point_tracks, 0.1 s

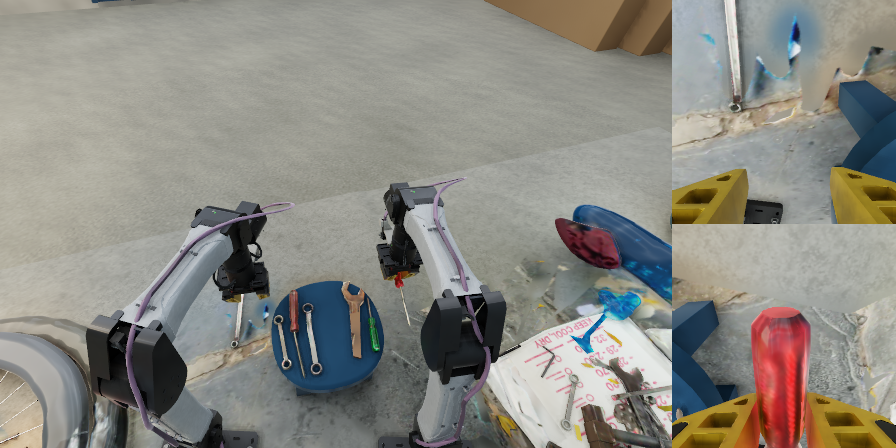R 145 123 771, -1 68 73, 99 -10 11, 21. L -198 165 736, -1 68 73, 99 -12 12, 42. Camera 837, 1 -67 -75
0: (404.8, 243.3, 0.683)
1: (388.2, 276.1, 0.768)
2: (404.8, 274.0, 0.773)
10: (238.4, 265.2, 0.648)
11: (263.5, 293.9, 0.740)
12: (236.0, 297.8, 0.733)

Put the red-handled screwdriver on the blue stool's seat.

0: (389.1, 245.9, 0.652)
1: (377.5, 277.3, 0.742)
2: (385.9, 276.2, 0.745)
10: (234.1, 266.3, 0.690)
11: (258.4, 293.6, 0.781)
12: (232.1, 296.3, 0.776)
